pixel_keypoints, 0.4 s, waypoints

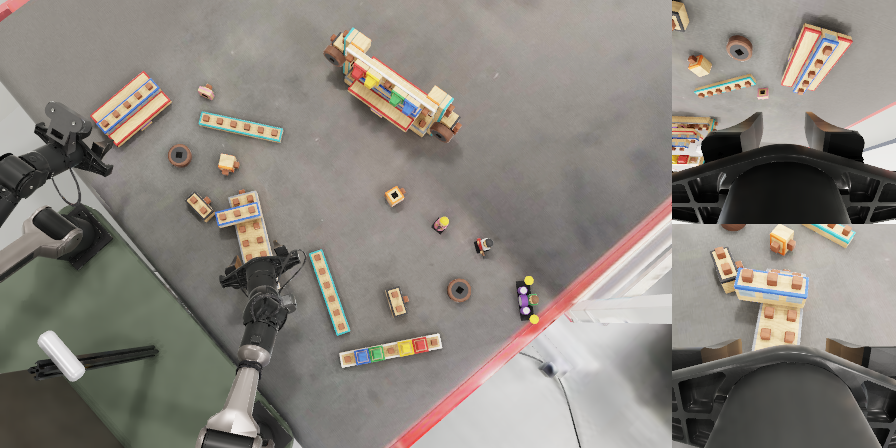R -165 63 1401, -18 -50 85, 93 -36 -1, 80. L -472 -169 1321, 32 -40 86, -85 -52 7, 45. Camera 1498, 0 -14 -99

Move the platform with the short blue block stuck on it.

R422575559395537552442520556 L222401500
